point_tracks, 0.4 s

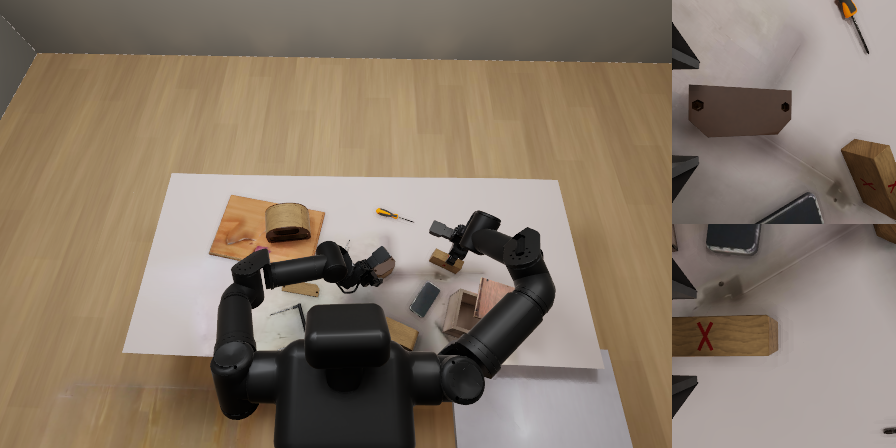R 448 120 1315, 2 40 92, 48 -81 35, 58. L 143 184 1294, 44 10 89, 55 76 -36, 65. Camera 1375, -2 -40 -92
0: (462.4, 244.5, 1.205)
1: (448.7, 263.8, 1.301)
2: (456.0, 246.9, 1.328)
10: (362.1, 273.5, 1.187)
11: (380.4, 281.9, 1.279)
12: (367.3, 263.7, 1.309)

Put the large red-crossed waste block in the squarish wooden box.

0: (460.1, 246.3, 1.225)
1: (446.6, 265.3, 1.322)
2: (453.9, 248.7, 1.348)
10: (362.1, 273.6, 1.187)
11: (380.4, 281.8, 1.279)
12: (367.4, 263.8, 1.309)
